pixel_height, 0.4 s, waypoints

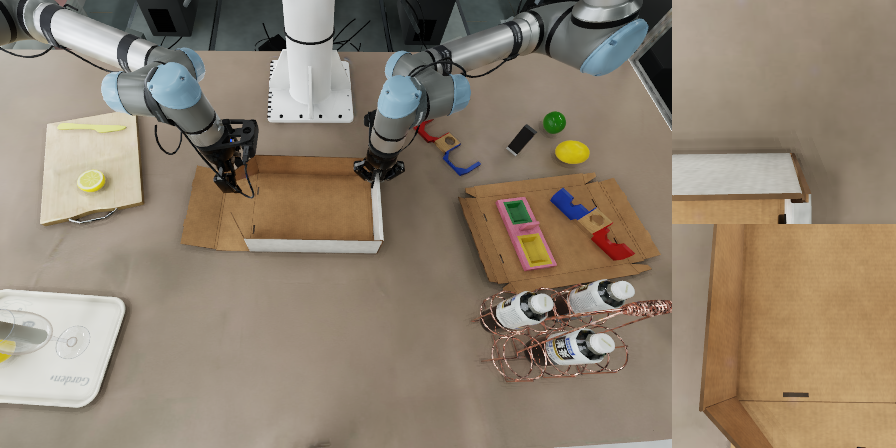R -209 735 477, 17 99 0, 0 0 -100, 75. L 145 764 494, 1 100 0, 100 -1 2, 10. Camera 799, 5 90 43, 100 -5 0

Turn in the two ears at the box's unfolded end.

R240191069500500500499 L375183035500500500490
